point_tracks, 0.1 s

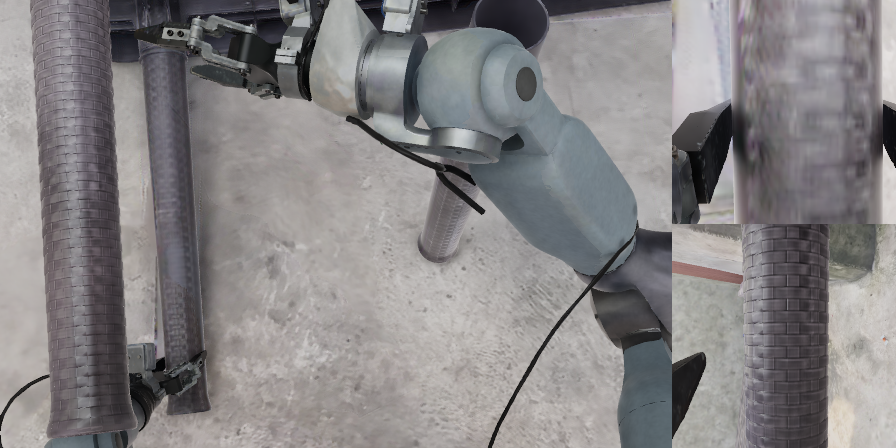R -159 -159 775, -93 -16 34, 32 13 94, 101. L -252 222 1408, 31 -31 90, 92 -15 -37, 67. Camera 1452, 0 -34 -94
0: (282.1, 64.9, 0.735)
1: (128.7, 30.2, 0.718)
2: (195.8, 72.7, 0.832)
10: (150.0, 390.6, 1.301)
11: (208.8, 353.5, 1.392)
12: (164.8, 358.3, 1.425)

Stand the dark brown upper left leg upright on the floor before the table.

0: (254.3, 47.5, 0.732)
1: (99.8, 14.6, 0.717)
2: (171.7, 64.9, 0.830)
10: (149.8, 390.7, 1.301)
11: (198.1, 354.7, 1.400)
12: (174.9, 357.2, 1.417)
